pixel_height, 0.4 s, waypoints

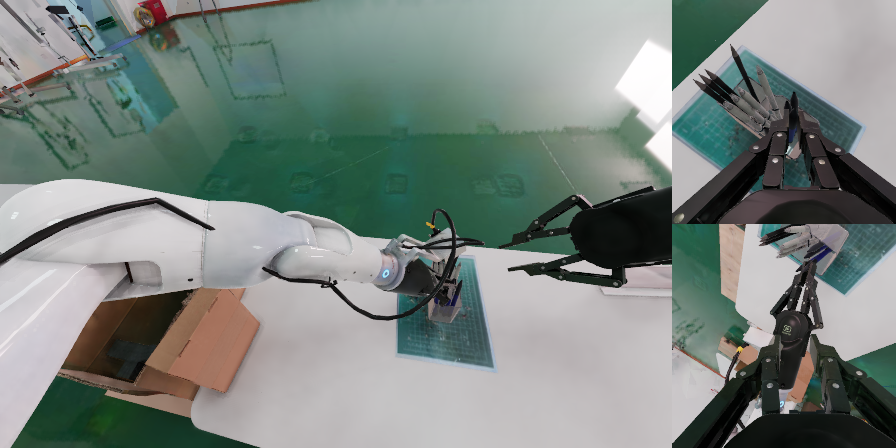R 235 370 225, -54 79 30, 17 45 -88, 31. L 190 560 274, 65 74 20, 40 -10 -91, 9. Camera 707, -9 75 65, 99 12 0

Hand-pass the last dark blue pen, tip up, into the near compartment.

R513257336500500500501 L447291129500500499517
